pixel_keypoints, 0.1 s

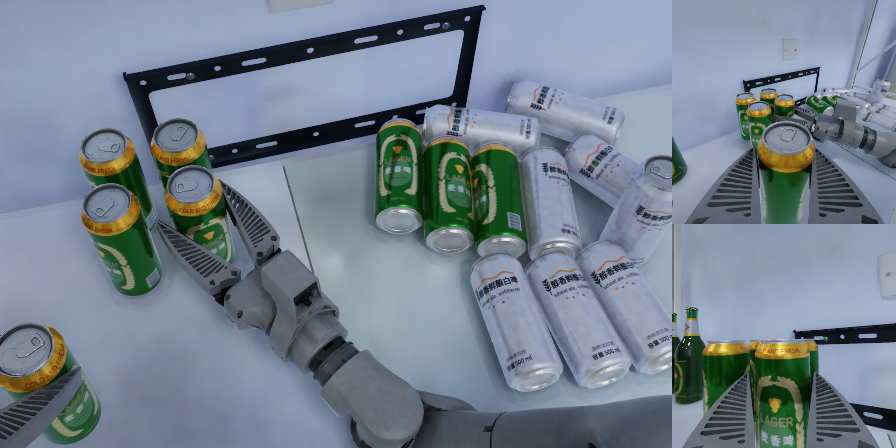R -171 -16 889, -67 -66 33, 74 -55 40, 79. L -282 133 688, 40 -44 80, 90 34 -27, 70. Camera 826, 0 -58 -82

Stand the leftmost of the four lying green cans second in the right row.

R424583502326517502395448504 L116843500222727508181696492
